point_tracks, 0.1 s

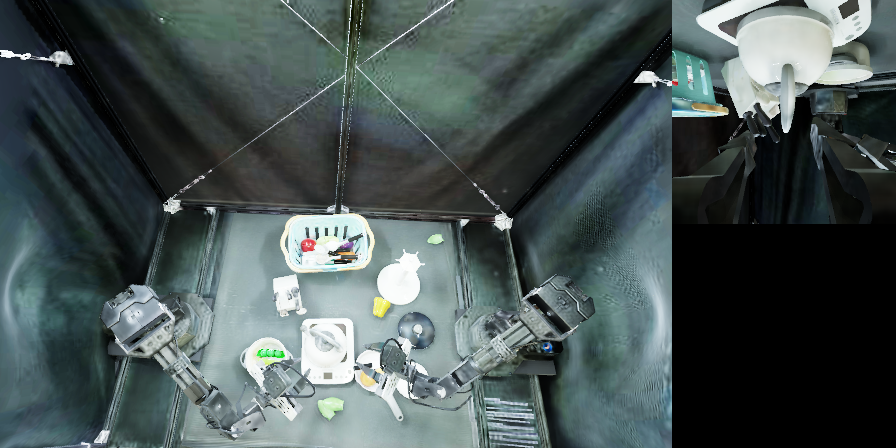R 70 345 996, -80 -17 57, -46 77 -43, 38. L -85 361 966, 64 -36 68, -70 -65 31, 29. Camera 1202, 4 -46 -89
0: (404.6, 373.9, 0.927)
1: (367.7, 346.0, 1.008)
2: (358.1, 366.3, 0.983)
10: (266.0, 398.2, 0.884)
11: (295.8, 359.0, 0.973)
12: (308.8, 373.8, 0.958)

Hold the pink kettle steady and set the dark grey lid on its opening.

0: (407.5, 375.7, 0.916)
1: (369.5, 347.2, 0.996)
2: (359.9, 368.2, 0.971)
10: (265.8, 398.8, 0.881)
11: (296.0, 359.4, 0.969)
12: (309.1, 374.6, 0.953)
